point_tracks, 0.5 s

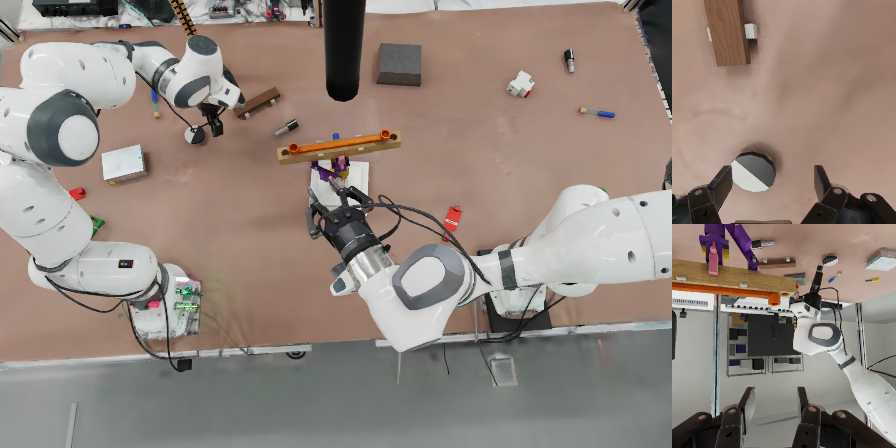R -29 -72 747, -47 -76 45, -88 46 -13, 40. L -408 -320 1218, -25 31 92, 48 86 -15, 74. Camera 1164, 0 -29 -96
0: (350.6, 234.8, 0.694)
1: (334.6, 181.4, 0.751)
2: (308.1, 194.9, 0.744)
10: (208.5, 103.3, 1.108)
11: (216.9, 137.5, 1.211)
12: (204.5, 113.7, 1.225)

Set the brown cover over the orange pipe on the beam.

0: (354.0, 234.6, 0.696)
1: (336.9, 181.1, 0.751)
2: (310.6, 195.4, 0.745)
10: (228.9, 74.2, 1.141)
11: (244.9, 108.8, 1.244)
12: (232.0, 88.2, 1.267)
